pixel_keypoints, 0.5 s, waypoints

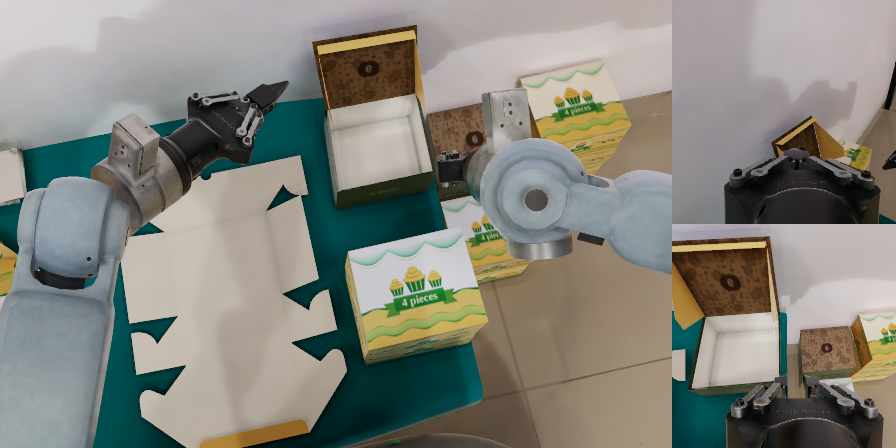R 151 -83 1009, -9 -17 98, 99 -12 7, 19. L -60 -159 922, 63 -55 55, 74 64 -21, 0. Camera 1401, 0 -32 -95

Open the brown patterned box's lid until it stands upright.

R660415485615403487650396487
